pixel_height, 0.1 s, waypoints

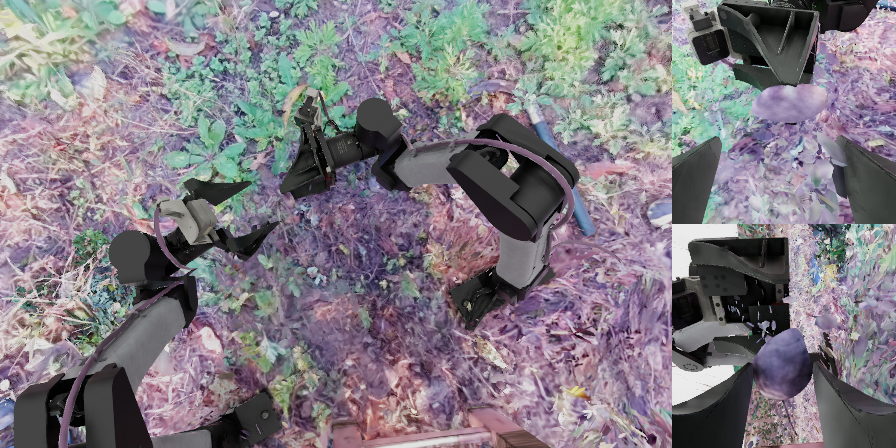R -93 626 173, -95 2 -32, 3 100 -3, 45. L -144 619 143, 82 1 58, 58 -2 -82, 86. Camera 940, -1 99 17, 100 1 0

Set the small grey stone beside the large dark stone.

R288189320502498502455 L258205321500500500501
